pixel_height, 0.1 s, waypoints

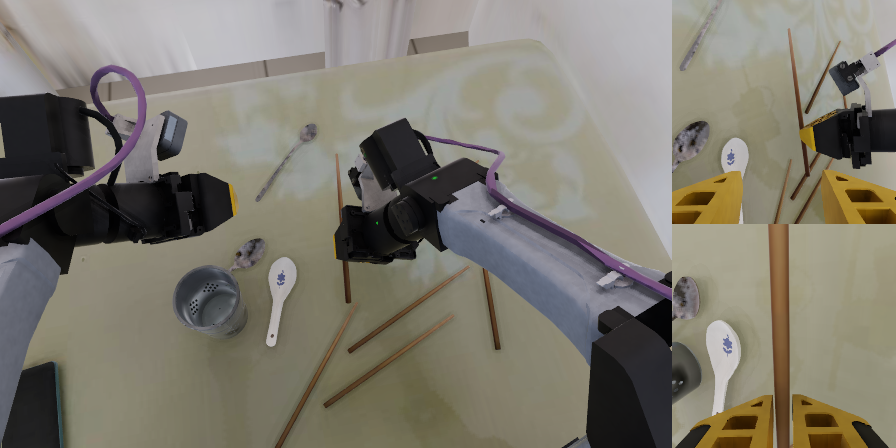R 16 625 235, -48 88 5, 87 47 11, 5. L -138 489 240, 61 68 41, 78 -61 -13, 37. Camera 698, 0 92 40, 100 0 0

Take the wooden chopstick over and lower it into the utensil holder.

R342241110516488521495 L248193200503504488499
